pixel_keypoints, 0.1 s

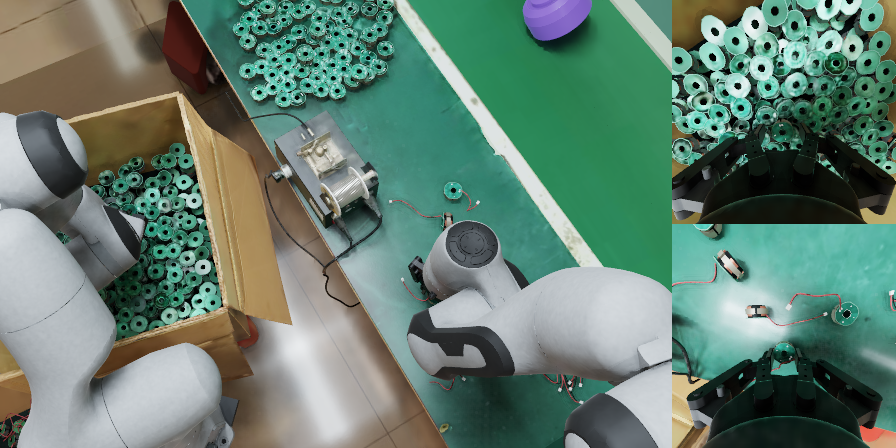R 181 129 1175, 0 31 95, 75 63 -21, 32. L -449 61 1382, 0 32 95, -20 93 -31, 55. Camera 1192, 0 -32 -95

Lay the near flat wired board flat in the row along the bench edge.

R609582494594600492603611498 L271517500284569499295516501
